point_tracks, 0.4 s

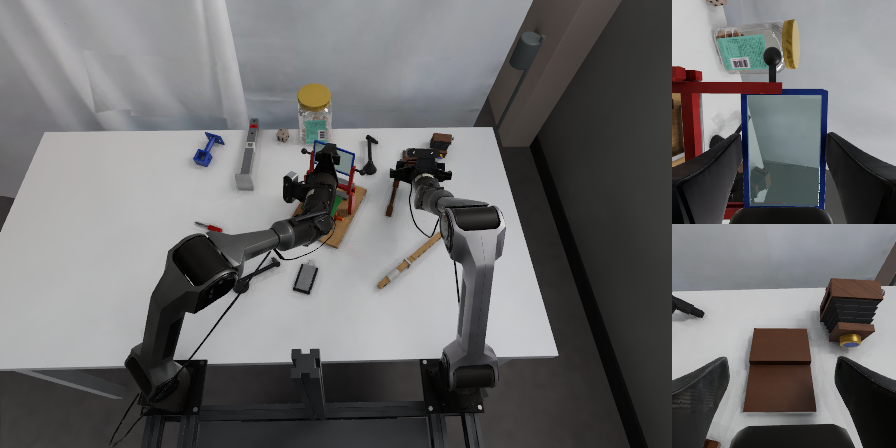R 228 -170 1150, 3 -50 86, 100 4 -1, 83. L -17 -151 975, 15 -72 68, 10 -68 -73, 69. Camera 951, 1 -50 -87
0: (423.5, 181.5, 1.047)
1: (398.4, 163.2, 1.151)
2: (435.0, 164.7, 1.150)
10: (320.4, 194.2, 0.893)
11: (330.7, 145.6, 0.942)
12: (327.6, 175.1, 1.007)

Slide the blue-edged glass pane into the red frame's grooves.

0: (423.5, 181.5, 1.047)
1: (398.2, 163.2, 1.151)
2: (435.2, 164.6, 1.150)
10: (320.2, 198.1, 0.901)
11: (329.8, 156.6, 0.965)
12: (328.1, 172.2, 1.000)
